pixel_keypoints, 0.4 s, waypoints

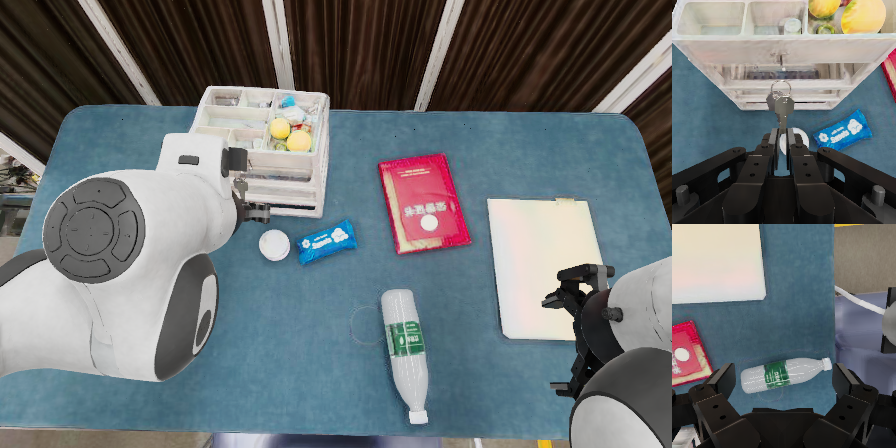R 257 140 433, 0 40 92, -11 91 -40, 85. L -149 -24 573, 4 -9 100, 100 8 -3, 7. Camera 750, 0 -37 -93

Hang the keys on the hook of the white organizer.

L383469552416468542403466541
